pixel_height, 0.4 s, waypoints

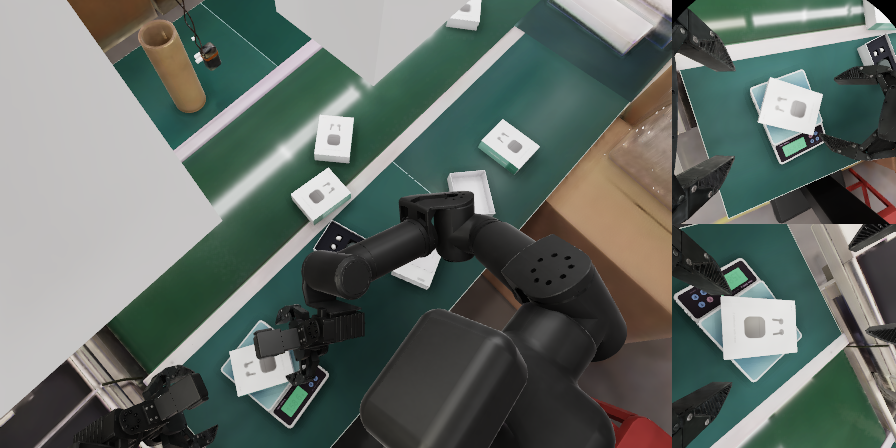R -118 974 69, -48 87 -12, -24 1 97, 108. L -256 919 -33, 32 93 17, 50 -1 -86, 108. Camera 1075, 0 94 34, 100 0 0

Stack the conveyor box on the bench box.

R270359099500495501500 L173424160502478500501
